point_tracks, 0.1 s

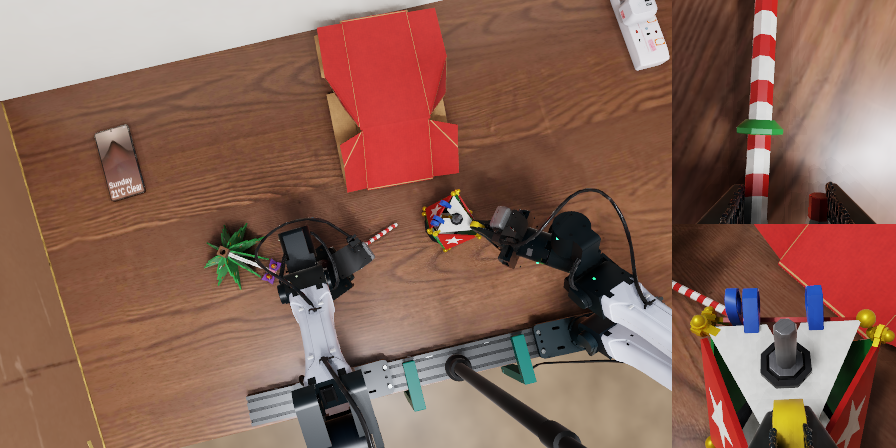R 278 5 936, -79 -31 53, 43 -90 11, 10. L 11 90 1012, 36 -9 93, 57 81 -14, 31. Camera 1043, 0 -13 -99
0: (539.8, 246.7, 0.872)
1: (474.6, 233.3, 0.934)
2: (480.6, 219.7, 0.937)
10: (319.1, 277.3, 0.901)
11: (348.1, 276.5, 1.009)
12: (334.3, 256.6, 1.016)

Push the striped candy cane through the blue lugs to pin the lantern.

0: (539.2, 247.6, 0.874)
1: (475.5, 231.8, 0.938)
2: (479.6, 222.7, 0.940)
10: (319.0, 274.1, 0.863)
11: (346.4, 267.6, 0.973)
12: (333.8, 249.8, 0.976)
